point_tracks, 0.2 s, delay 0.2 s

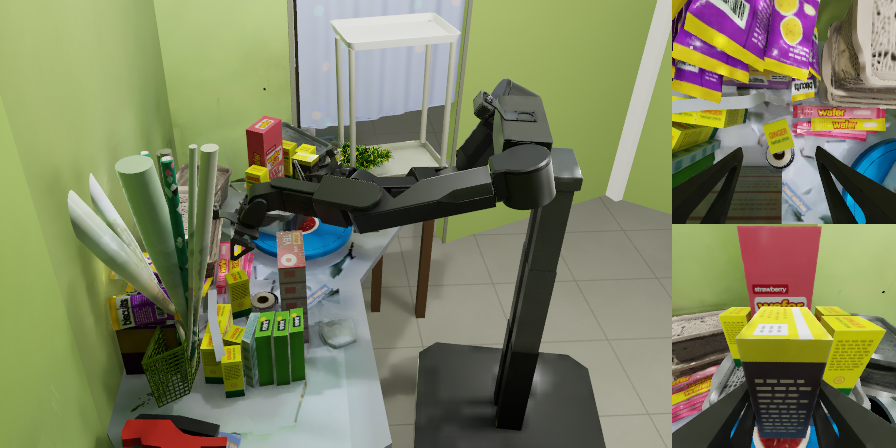R -82 -152 2066, -90 -16 41, 43 -51 74, 46. L -272 65 1797, -44 77 46, -12 -56 82, 76. Camera 1254, 0 -83 -56
0: (344.4, 179.8, 2.017)
1: (304.4, 179.7, 2.042)
2: (314.2, 169.9, 2.091)
10: (251.6, 213.4, 1.741)
11: (234.7, 237.8, 1.836)
12: (234.4, 259.0, 1.757)

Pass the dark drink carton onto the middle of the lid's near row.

0: (335.7, 176.5, 2.030)
1: (296.6, 175.5, 2.058)
2: (305.9, 167.0, 2.102)
10: (255.9, 227.1, 1.772)
11: (240.0, 250.3, 1.869)
12: (239.8, 271.8, 1.790)
